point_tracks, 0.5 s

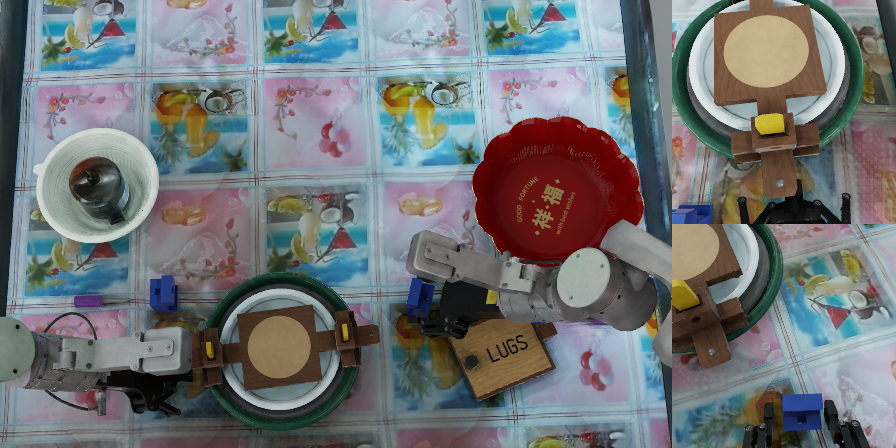R 107 89 1075, -61 10 79, 23 -93 29, 47. L -179 176 1058, 61 21 76, 5 95 -30, 0. Camera 1089, 0 -30 -95
0: (503.8, 295.7, 0.981)
1: (421.2, 326.8, 1.065)
2: (432.5, 272.2, 1.085)
10: (98.0, 367.0, 0.967)
11: (181.9, 384.6, 1.055)
12: (181.9, 367.3, 1.061)

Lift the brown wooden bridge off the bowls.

0: (513.0, 295.6, 0.970)
1: (428.7, 327.2, 1.054)
2: (440.1, 271.6, 1.074)
10: (86.8, 365.1, 0.956)
11: (172.4, 383.5, 1.045)
12: (172.4, 366.1, 1.051)
